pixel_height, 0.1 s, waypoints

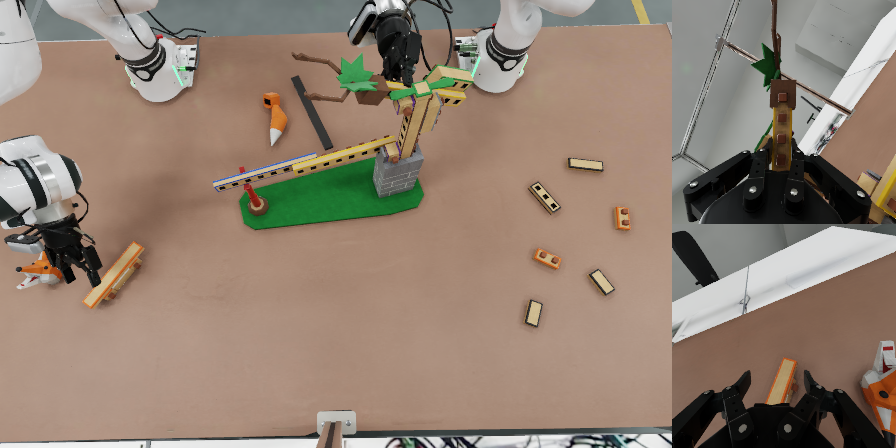R -630 948 198, 9 71 -70, -94 29 17, 83. L 121 658 529, 6 -9 -99, -46 88 -11, 32. Camera 1046, -2 94 34, 100 2 0

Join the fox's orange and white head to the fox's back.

R072270100503502510501 L403088387500500500468
